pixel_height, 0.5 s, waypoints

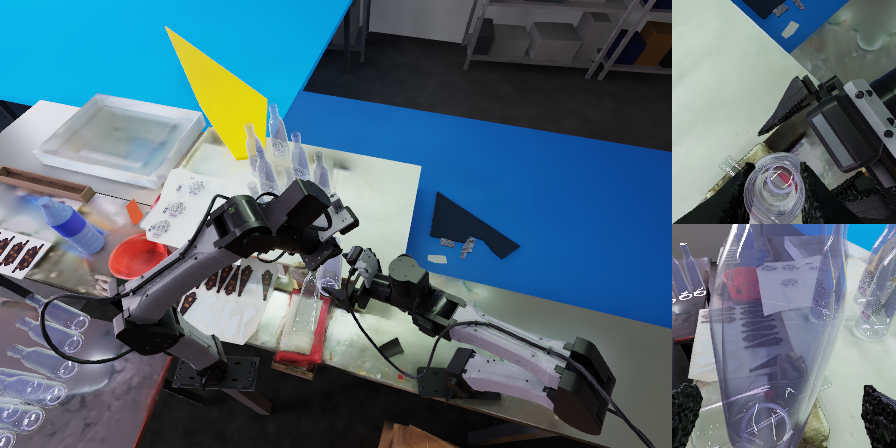R -4 724 363, -85 26 45, 47 0 88, 94. L -10 622 371, 52 79 31, 49 1 -87, 28. Camera 960, -1 82 57, 100 1 0

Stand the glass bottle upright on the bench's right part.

L338242367505502488472
